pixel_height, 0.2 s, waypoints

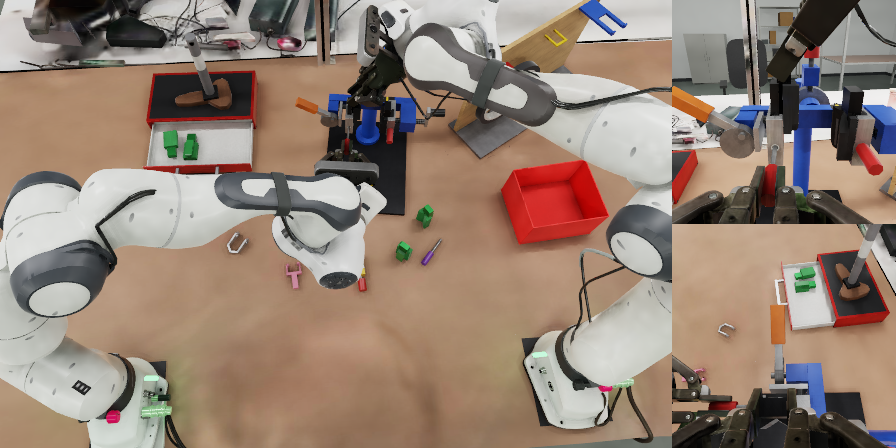R 31 869 688, -58 82 4, 7 0 100, 25. L 17 953 613, 7 26 96, 100 0 -7, 13. Camera 1267, -1 91 41, 100 1 0

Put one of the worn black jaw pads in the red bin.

R354084434500500500475 L347147313500501500487
